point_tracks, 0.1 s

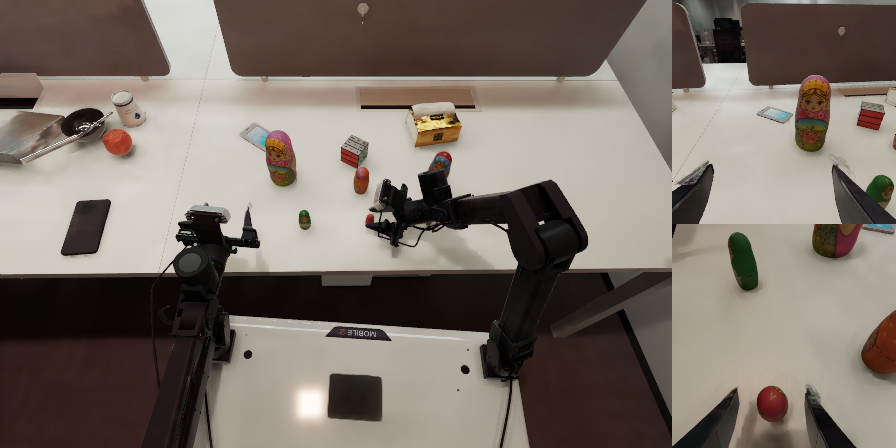R 93 -16 975, -82 11 56, 24 -83 51, 44. L -236 -28 834, 9 -82 56, 100 9 -2, 88. Camera 866, 1 -51 -86
0: (417.2, 212.0, 0.908)
1: (370.2, 228.3, 0.959)
2: (374.9, 207.7, 0.991)
10: (212.5, 259.5, 0.767)
11: (251.8, 213.4, 0.833)
12: (202.6, 208.9, 0.835)

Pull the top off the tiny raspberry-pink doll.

0: (415.3, 211.5, 0.910)
1: (368.5, 227.3, 0.962)
2: (373.6, 207.0, 0.994)
